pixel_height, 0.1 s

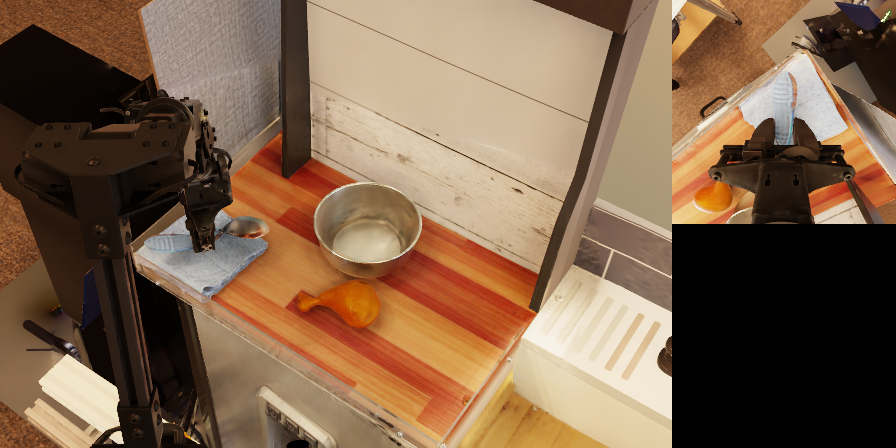R -143 728 624, 0 100 -1, -26 1 96, 19. Camera 775, 0 75 66, 100 0 0

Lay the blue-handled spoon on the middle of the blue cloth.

R192236037500504500481
